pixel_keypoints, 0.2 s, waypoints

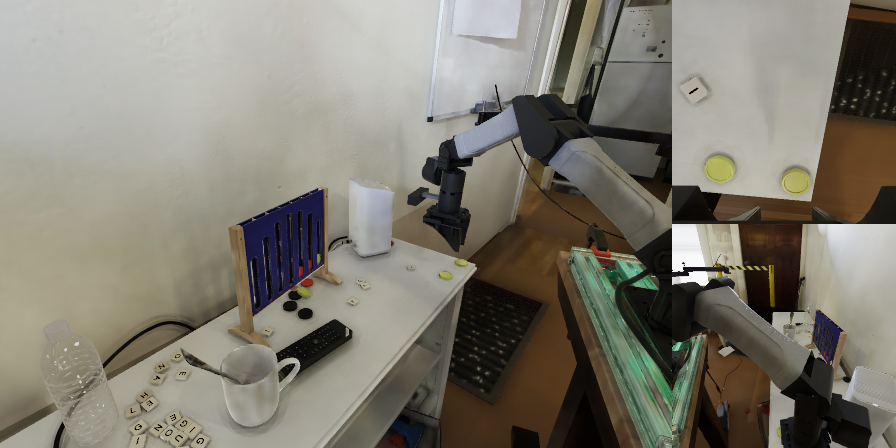R 330 54 953, -2 91 41, 55 -33 77, 44. Camera 504, 0 -91 -41

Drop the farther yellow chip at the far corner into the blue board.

R632469504622537508628525501
